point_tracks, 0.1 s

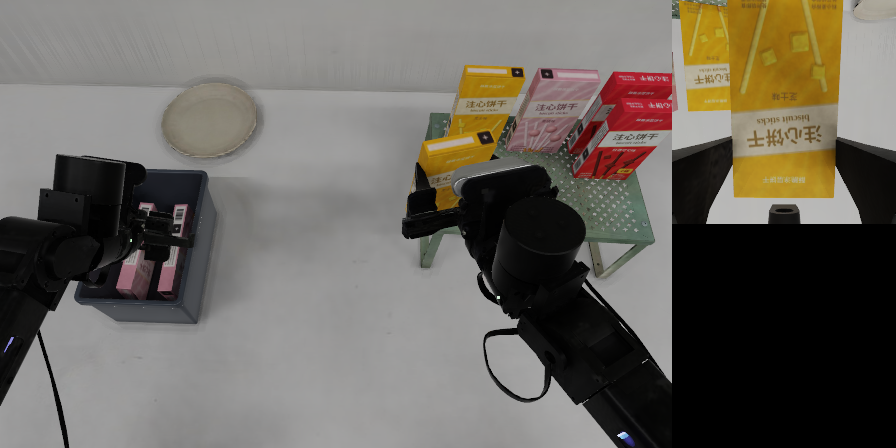R 139 -69 572, -22 -73 65, -97 20 -9, 77. L -263 6 662, -4 -10 99, -99 -14 -6, 33. Camera 784, -1 -48 -88
0: (497.0, 241.8, 0.493)
1: (491.9, 157.8, 0.576)
2: (413.7, 173.6, 0.567)
10: (106.7, 239.9, 0.543)
11: (124.7, 225.6, 0.661)
12: (163.9, 231.0, 0.663)

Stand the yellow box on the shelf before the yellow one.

0: (512.2, 215.5, 0.518)
1: (522.2, 145.7, 0.601)
2: (449.9, 147.1, 0.600)
10: (105.4, 196.6, 0.582)
11: (116.5, 212.7, 0.698)
12: (154.9, 217.7, 0.702)
